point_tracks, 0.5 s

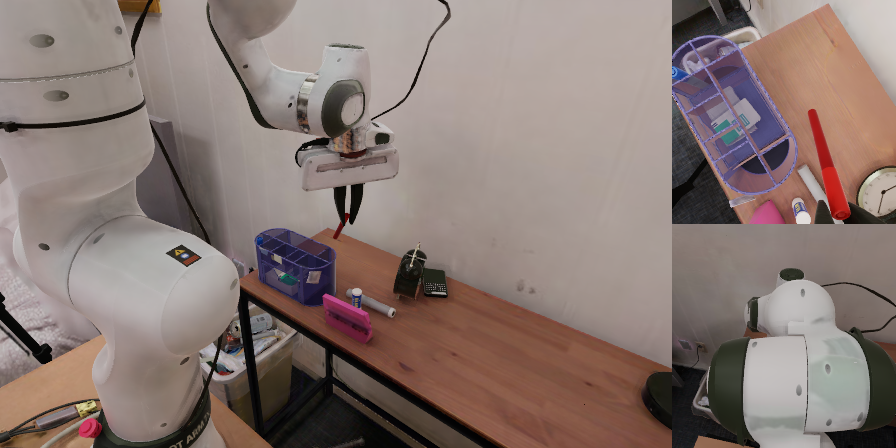R 24 -16 869, -2 82 57, 95 -17 27, 12. Camera 616, 0 -88 -48
0: (349.3, 165.5, 0.800)
1: (340.1, 217.7, 0.864)
2: (354.3, 215.3, 0.873)

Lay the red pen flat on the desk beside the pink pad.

0: (389.4, 197.1, 0.768)
1: (370.2, 241.1, 0.847)
2: (378.4, 239.1, 0.856)
